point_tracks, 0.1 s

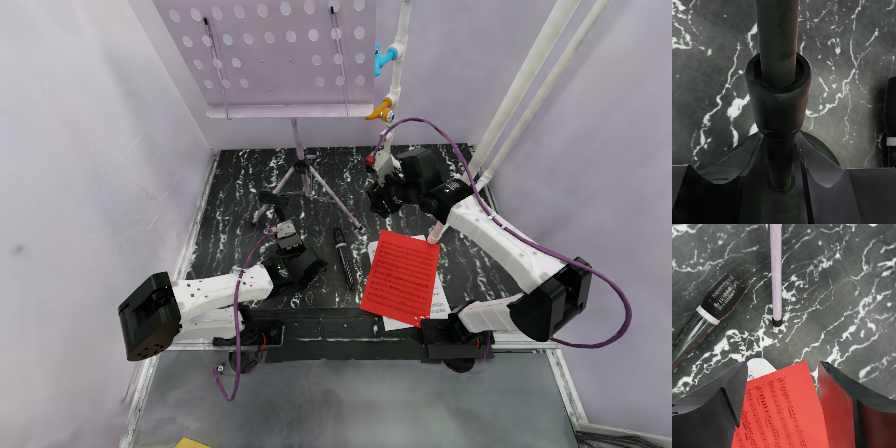R 118 -67 758, -57 -12 81, 60 -73 32, 50. L -117 83 839, -17 -48 86, 94 -34 -1, 16. Camera 853, -2 -51 -86
0: (410.8, 202.8, 0.660)
1: (370.3, 209.3, 0.747)
2: (383.8, 192.2, 0.769)
10: (301.2, 275.0, 0.736)
11: (304.4, 248.3, 0.838)
12: (293.7, 252.3, 0.839)

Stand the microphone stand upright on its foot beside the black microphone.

0: (410.8, 202.8, 0.660)
1: (370.3, 209.4, 0.747)
2: (383.9, 192.2, 0.769)
10: (304.8, 271.9, 0.752)
11: (303.4, 239.5, 0.834)
12: (297.2, 241.1, 0.834)
